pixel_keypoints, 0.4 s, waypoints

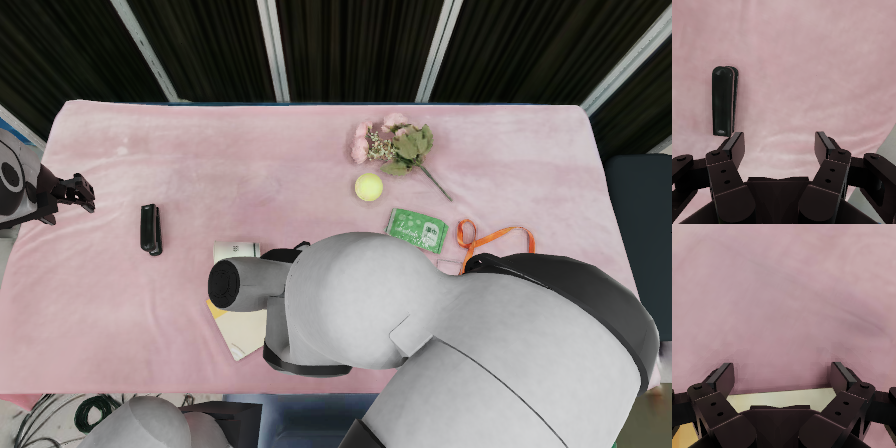R -42 132 868, 37 14 92, 47 82 -32, 85. L -508 -22 748, -5 37 93, -92 33 -18, 62. Camera 868, 0 -36 -93

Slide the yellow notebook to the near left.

R442614483463583484479651479 L193438500214492501256473499
